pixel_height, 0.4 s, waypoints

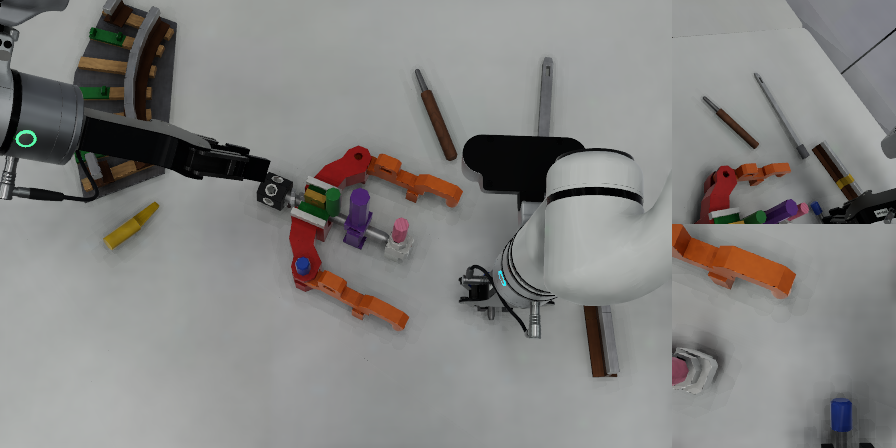R 162 760 204, 2 99 10, 100 -1 -3, 18. L -76 558 265, 79 61 9, 54 -61 -58, 28. Camera 790, 0 93 35, 100 0 0

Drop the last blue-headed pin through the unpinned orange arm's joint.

R493305015500500500499 L241162232500500500501
